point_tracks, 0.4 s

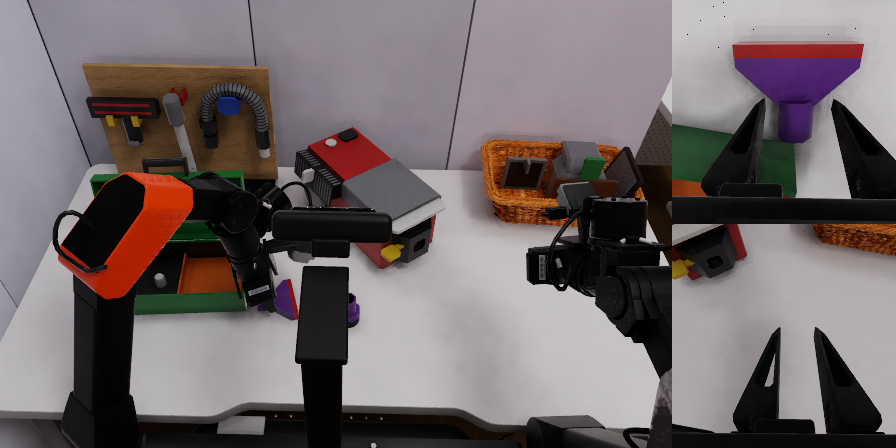R 308 45 866, -10 -17 98, 99 -9 9, 23. L -121 130 1041, 22 64 73, 22 70 -68, 46. Camera 859, 0 -70 -71
0: (589.9, 276.3, 0.749)
1: (532.9, 256.4, 0.864)
2: (561.2, 253.5, 0.868)
10: (243.7, 256.8, 0.954)
11: (269.6, 313.2, 1.019)
12: (264.2, 283.6, 1.064)

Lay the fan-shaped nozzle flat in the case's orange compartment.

0: (589.9, 276.3, 0.749)
1: (532.7, 256.4, 0.864)
2: (561.4, 253.5, 0.868)
10: (246.3, 260.2, 0.962)
11: (270.3, 308.5, 1.039)
12: (267.4, 293.7, 1.062)
